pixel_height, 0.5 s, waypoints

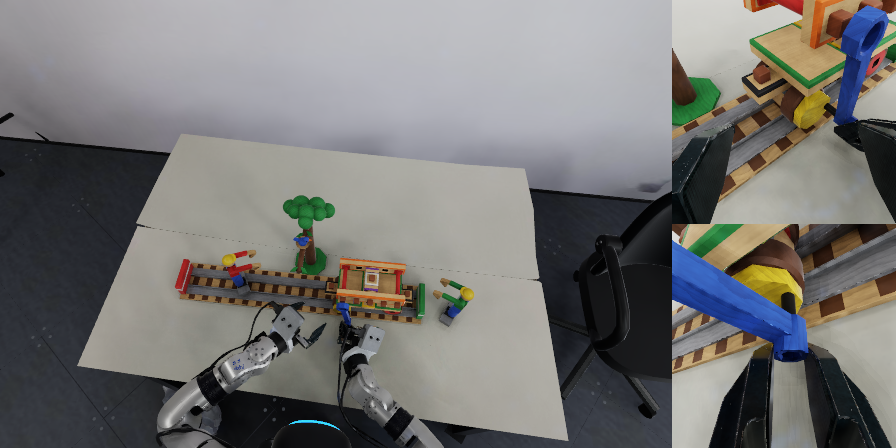R 40 1044 294, -21 41 89, 80 59 -9, 16. L -43 968 298, 65 36 66, 71 -1 -70, 70. Camera 1073, 1 87 49, 100 -1 0

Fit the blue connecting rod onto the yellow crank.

R347323030500500501496 L312316105500500500499
